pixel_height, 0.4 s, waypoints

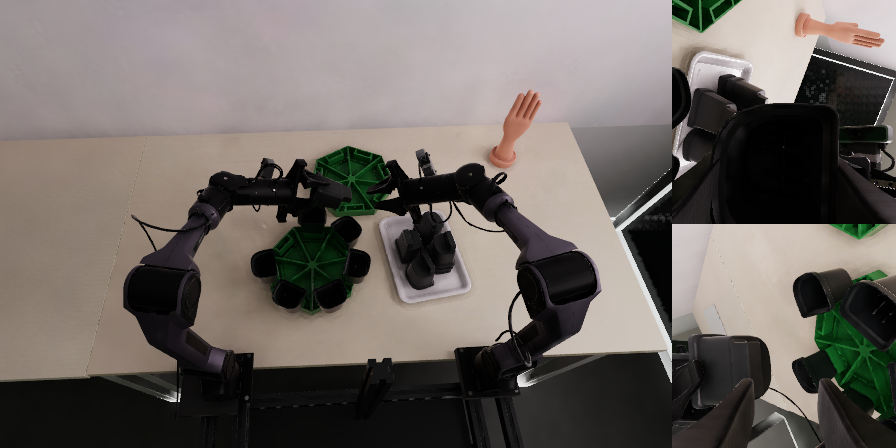R 89 765 517, -81 55 22, 45 81 -37, 37. L -45 762 529, 85 44 30, 35 -88 33, 60. Camera 1010, -1 86 50, 100 1 0

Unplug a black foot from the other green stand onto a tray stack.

R380183267479514531501 L322188239477480475486
